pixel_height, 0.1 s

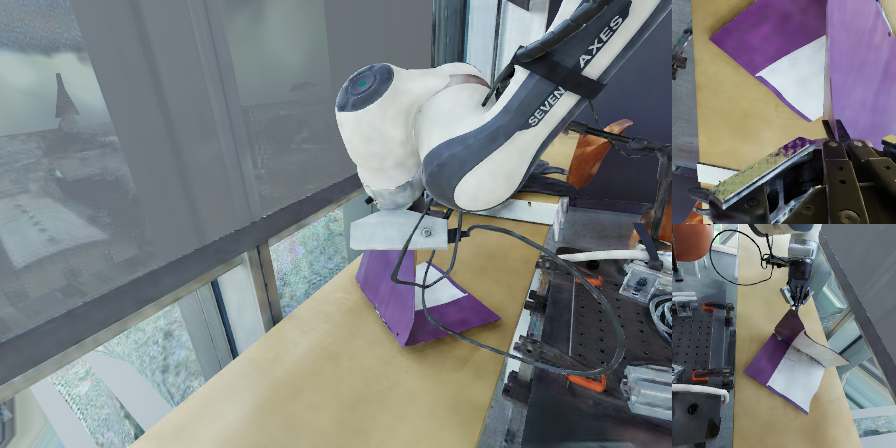R 120 294 551, 26 83 49, -94 10 33, 2. Camera 517, -4 40 91, 100 9 0

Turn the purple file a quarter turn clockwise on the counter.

R420246214492520521498
